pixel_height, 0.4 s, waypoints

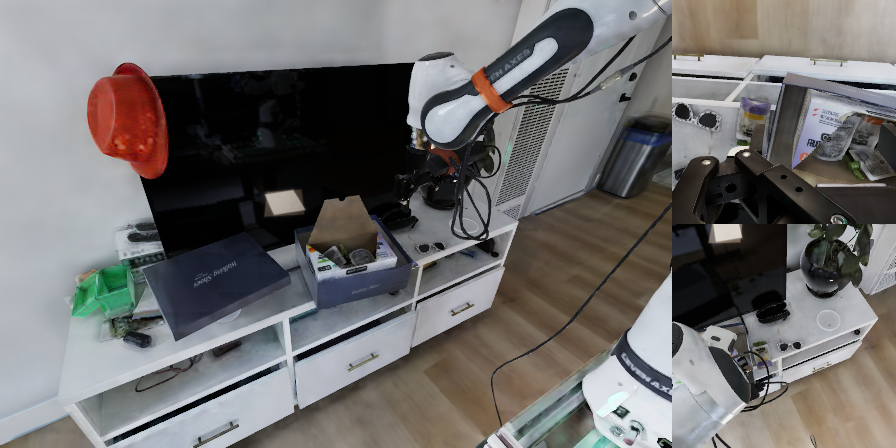R 212 400 731, 7 99 9, -85 11 -51, 81. Camera 1229, 0 53 85, 100 -1 0

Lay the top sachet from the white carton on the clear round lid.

R372222745518513482495
